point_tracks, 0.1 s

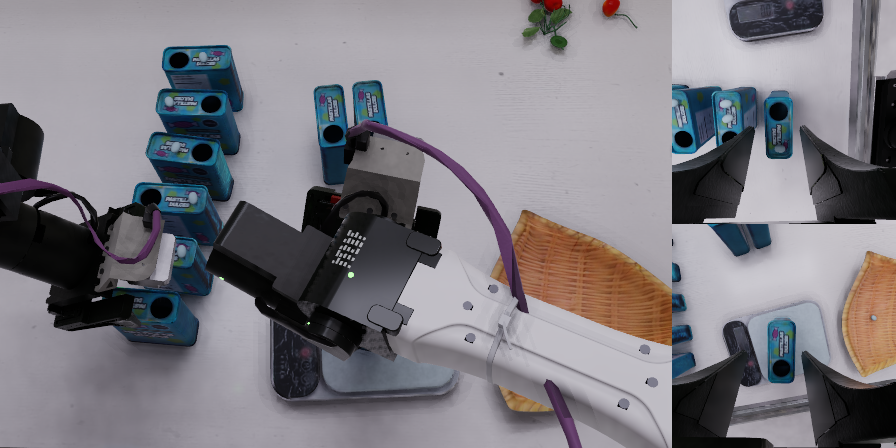R 30 40 728, 18 -29 94, 97 20 -12, 61. L -196 69 765, 66 35 66, -9 92 -39, 53. Camera 855, -4 -39 -92
0: (347.0, 318.6, 0.615)
1: (326.4, 257.8, 0.733)
2: (410.0, 275.8, 0.723)
10: (26.8, 254.8, 0.685)
11: (131.7, 329.2, 0.750)
12: (145.8, 259.1, 0.779)

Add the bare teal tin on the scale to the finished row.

0: (350.5, 319.6, 0.618)
1: (331.7, 258.5, 0.735)
2: (416.0, 276.0, 0.724)
10: (26.7, 254.9, 0.685)
11: (131.8, 328.7, 0.751)
12: (145.6, 259.5, 0.779)
